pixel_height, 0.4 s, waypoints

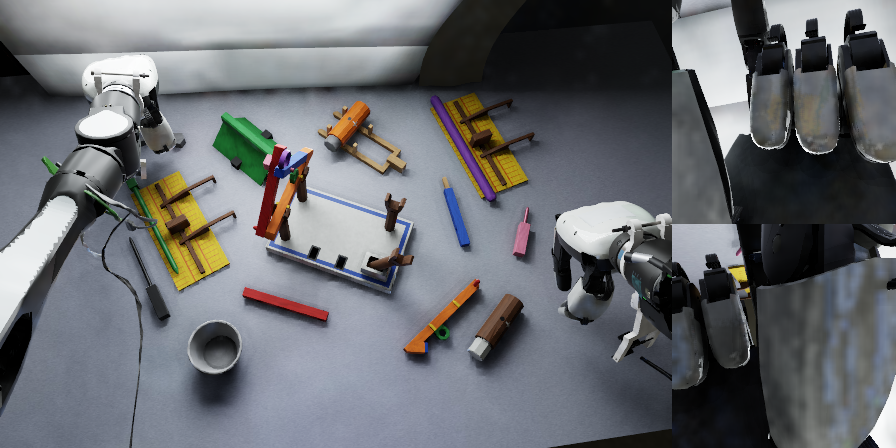R 287 683 195, -29 92 -25, -10 -29 -95, 20, tips 23 96 79, 27 54 85, 23 74 8, 40 72 -2, 58 70 -13. L -261 711 458, 45 87 21, -43 0 90, 33, tips 35 -102 70, 36 -48 77, 15 -76 6, 30 -74 -6, 46 -72 -18. Camera 744, 0 92 40, 100 0 0

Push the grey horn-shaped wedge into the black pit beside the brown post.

R565296062500500500505t500499500i500501500 L170138009500501501502t500501500i500500500
